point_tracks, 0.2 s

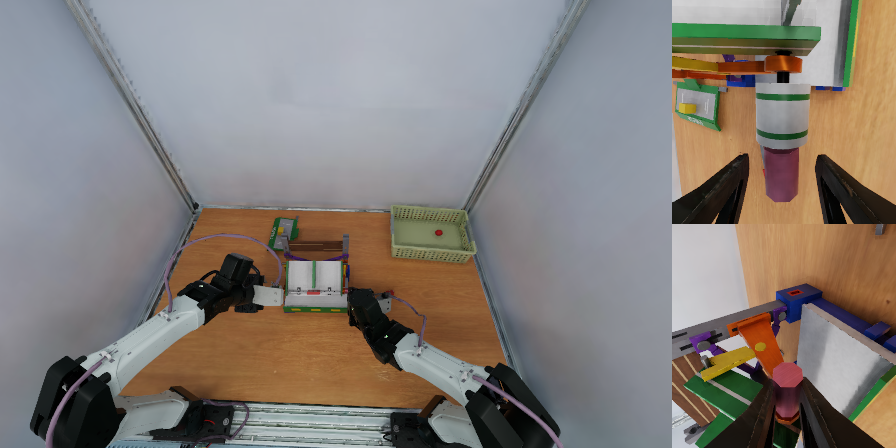R 46 202 826, -25 -29 92, -1 95 30, 15. L -217 198 826, 25 16 95, -1 99 -16, 46. Camera 895, 0 -63 -77
0: (365.8, 316.1, 0.715)
1: (351.7, 286.7, 0.821)
2: (351.5, 297.2, 0.831)
10: (239.0, 293.9, 0.712)
11: (262.1, 302.2, 0.821)
12: (263.2, 279.4, 0.832)

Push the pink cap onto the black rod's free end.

0: (365.4, 315.8, 0.716)
1: (351.2, 289.0, 0.823)
2: (351.0, 294.9, 0.829)
10: (238.6, 294.2, 0.711)
11: (261.4, 302.1, 0.821)
12: (262.4, 279.4, 0.831)
